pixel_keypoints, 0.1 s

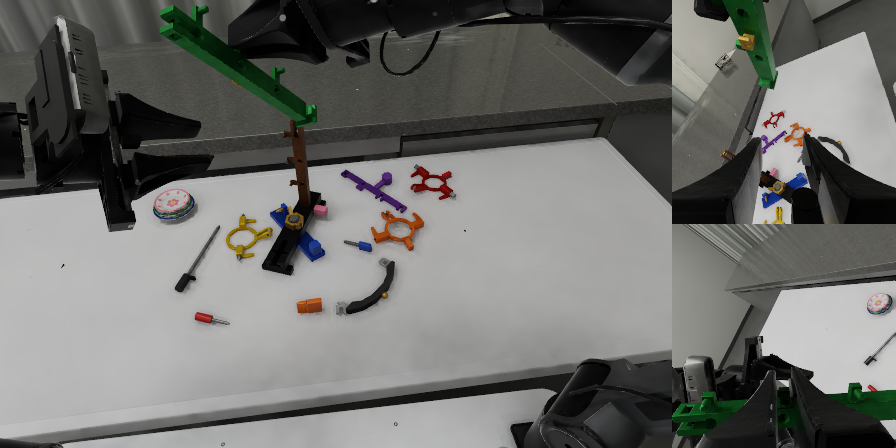R -74 -155 374, -89 11 44, 46 14 88, 7. L -137 -73 426, 82 -11 56, 28 93 -23, 31. Camera 582, -4 -72 -70

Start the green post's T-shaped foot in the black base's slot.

R536170511395244509410260493 L218377482378416449369333455
